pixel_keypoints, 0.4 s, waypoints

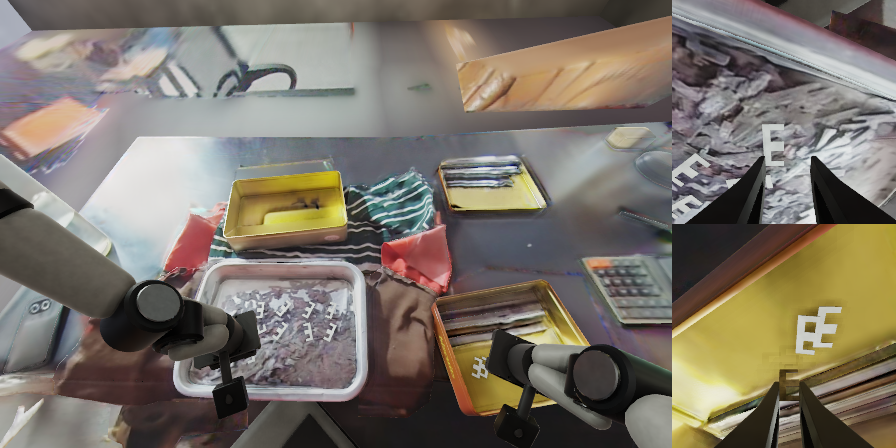R 302 244 484, 15 37 92, -90 -33 28, 12. L -182 242 514, 1 60 80, -95 26 -19, 29. Base. Camera 590, -3 -58 -81

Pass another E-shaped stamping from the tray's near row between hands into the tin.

R700713504671707505657698501 L386659503395691504423677504 B500500500
